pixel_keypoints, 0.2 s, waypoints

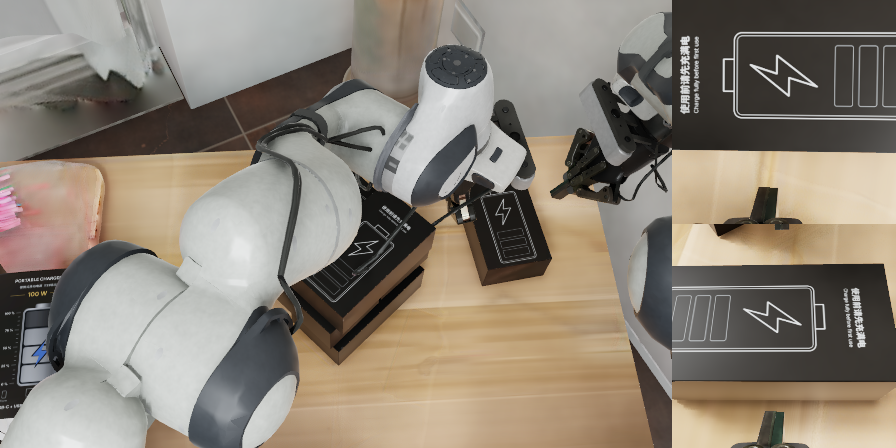R 336 -48 1250, -55 48 68, -19 -87 46, 0. L 175 -25 1231, 13 43 89, 20 87 -45, 0. Camera 1166, 0 -47 -88

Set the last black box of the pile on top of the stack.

R770408524712476526710463524 L615434529623500525618479527
